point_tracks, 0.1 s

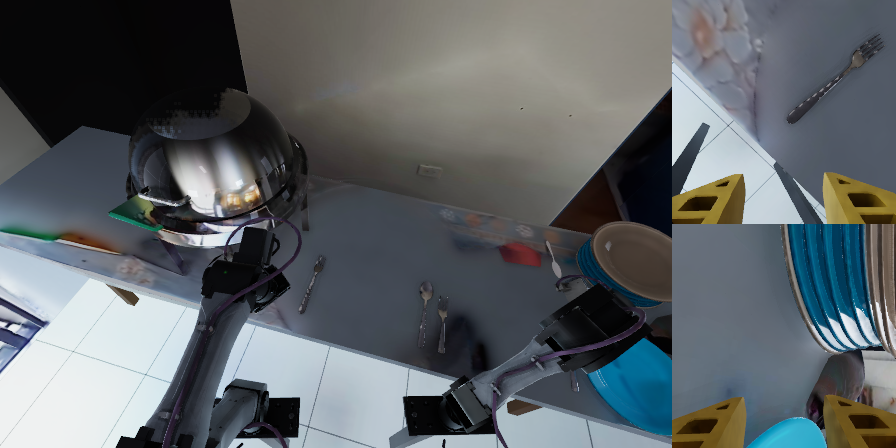R 718 235 860, 73 -1 69, 57 -53 -62, 35. L -152 154 721, 2 27 96, 80 -59 14, 36. Camera 850, 3 -63 -77
0: (588.9, 318.9, 0.777)
1: (585.8, 312.8, 0.877)
2: (607.5, 305.6, 0.843)
10: (256.6, 286.9, 0.606)
11: (280.4, 283.4, 0.725)
12: (260.5, 298.2, 0.717)

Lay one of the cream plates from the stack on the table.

0: (589.5, 308.3, 0.782)
1: (596.6, 300.1, 0.867)
2: (614.0, 289.0, 0.832)
10: (256.5, 287.1, 0.606)
11: (280.4, 283.4, 0.725)
12: (260.4, 298.4, 0.717)
